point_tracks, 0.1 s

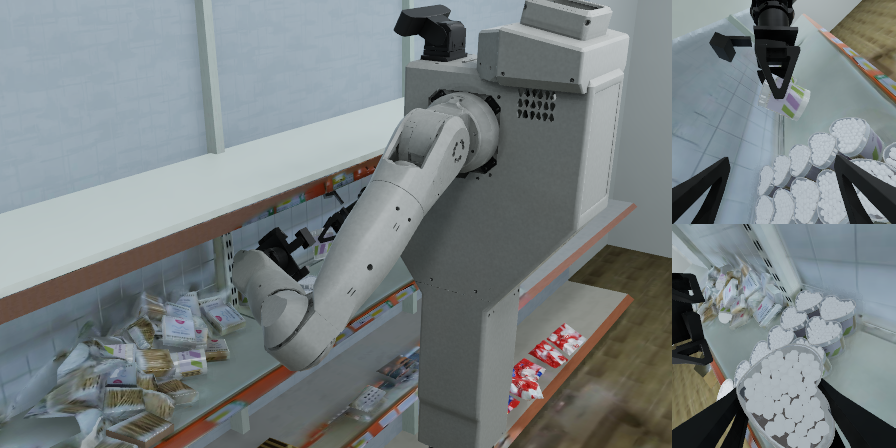R -38 39 2057, -80 58 -18, -13 13 98, 50. L -101 72 1927, 40 -11 91, 55 82 -14, 88. Camera 913, 0 -94 -34
0: (357.8, 212.7, 2.079)
1: (322.9, 237.6, 2.022)
2: (319.9, 240.6, 2.091)
10: (271.3, 261.2, 1.818)
11: (306.7, 272.0, 1.919)
12: (282.5, 235.4, 1.935)

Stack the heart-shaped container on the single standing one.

0: (361.1, 212.1, 2.079)
1: (324.1, 237.1, 2.037)
2: (322.6, 237.6, 2.101)
10: (276.4, 269.9, 1.799)
11: (309.9, 277.3, 1.907)
12: (280.3, 243.2, 1.918)
